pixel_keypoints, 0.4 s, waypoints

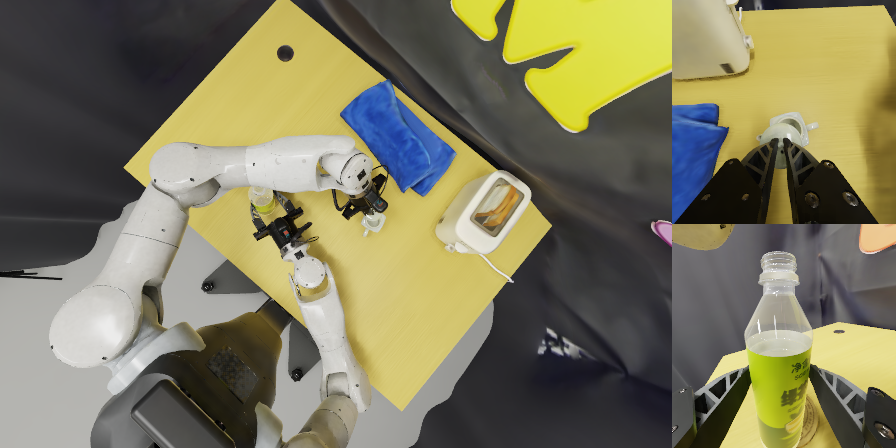R -205 -70 775, -55 -82 18, 83 -51 22, 63. L 104 -41 793, 34 37 87, -69 72 -3, 7. Camera 905, 0 -6 -100

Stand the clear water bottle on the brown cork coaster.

R445505505411465513433443500 L527457505535490504539483504
